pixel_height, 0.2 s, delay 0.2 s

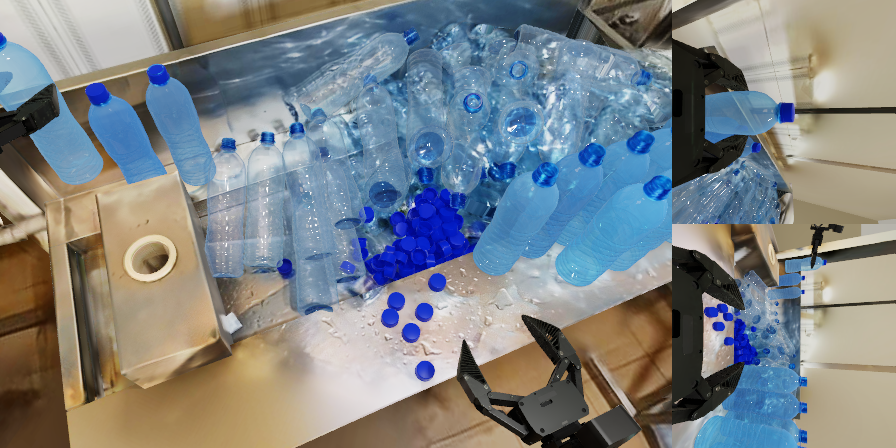R 215 642 223, -37 11 92, 93 0 37, 95. L -437 475 524, 31 19 93, 95 1 -31, 72. Camera 797, 0 86 51, 100 0 0

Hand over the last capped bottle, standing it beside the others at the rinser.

R486318155500500500499 L036079312501498499459
